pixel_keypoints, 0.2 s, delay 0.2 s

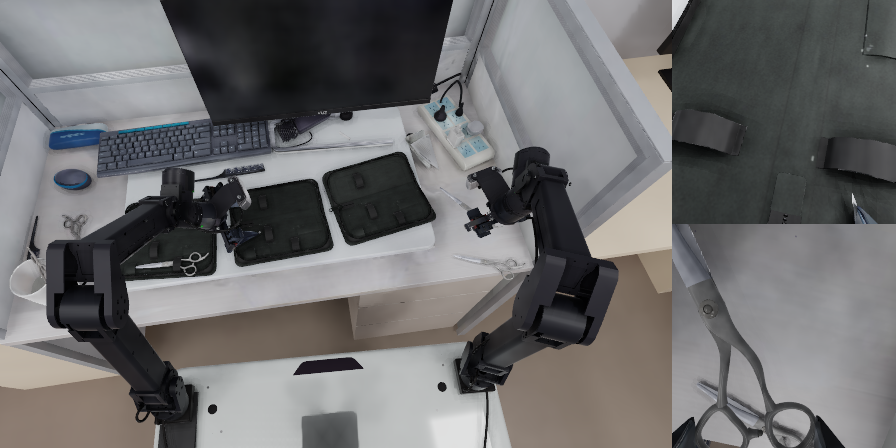R 336 -2 911, -9 27 96, 92 -34 18, 56. L -211 -12 958, 64 4 76, 44 80 -42, 87. Camera 917, -1 -46 -89

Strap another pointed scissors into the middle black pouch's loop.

R670472498631506498657489498 L366493511419528512401472515
